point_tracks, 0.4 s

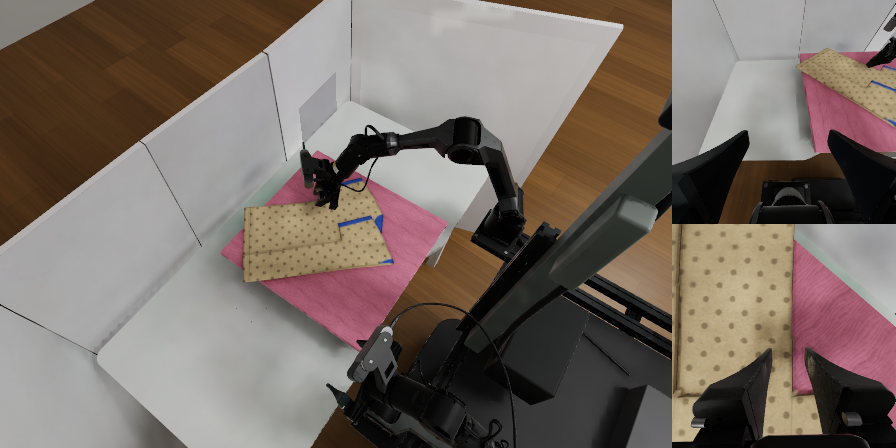R -52 -76 1203, -44 53 73, -16 -84 52, 37. L 25 284 826, -63 -6 77, 59 -69 43, 100. Camera 1116, 0 -51 -86
0: (336.4, 172.4, 1.116)
1: (319.6, 205.9, 1.189)
2: (316.9, 190.1, 1.218)
10: (392.9, 388.7, 0.734)
11: (365.2, 342.1, 0.852)
12: (330.6, 392.2, 0.801)

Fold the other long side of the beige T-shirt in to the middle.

0: (335.4, 175.4, 1.129)
1: (318.0, 203.3, 1.211)
2: (317.1, 197.7, 1.221)
10: (392.9, 388.7, 0.734)
11: (365.2, 342.0, 0.852)
12: (330.6, 392.1, 0.801)
